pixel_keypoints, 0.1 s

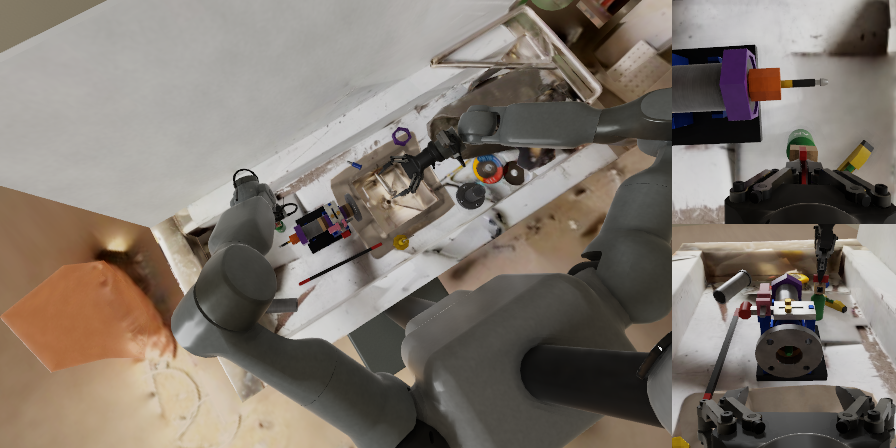R 161 -122 934, -72 49 50, -48 -86 16, 89. L -204 -6 970, 0 19 98, -90 43 -8, 7. Camera 1069, 0 -18 -98

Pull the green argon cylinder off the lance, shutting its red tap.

R581411500 L431485503434501502445493503
